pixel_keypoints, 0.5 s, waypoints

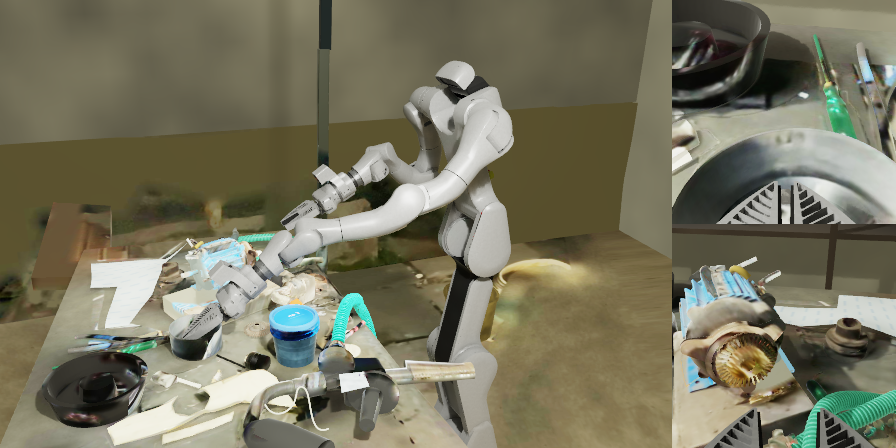R -150 -1 1963, -81 56 -15, -38 -32 87, 36. L -376 288 1610, -74 67 -7, -38 -32 87, 6. Camera 870, 0 -94 -34

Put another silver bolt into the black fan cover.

R484467500455505498450494502 L389619501352661504355672497
